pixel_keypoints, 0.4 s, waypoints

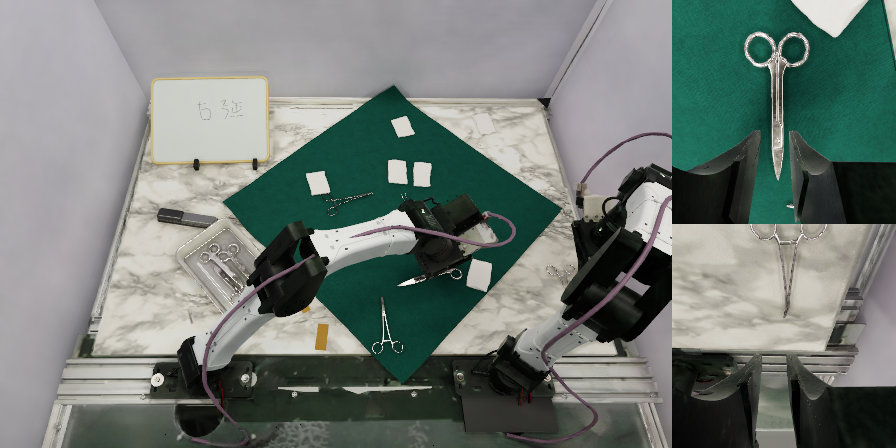R 515 102 909, -2 51 86, 100 -1 3, 23. L 213 95 977, 41 32 85, 32 83 -47, 27. Camera 946, 1 -49 -87

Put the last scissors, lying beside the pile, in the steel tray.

R782534500740575500757574500 L583548515601584513592553515
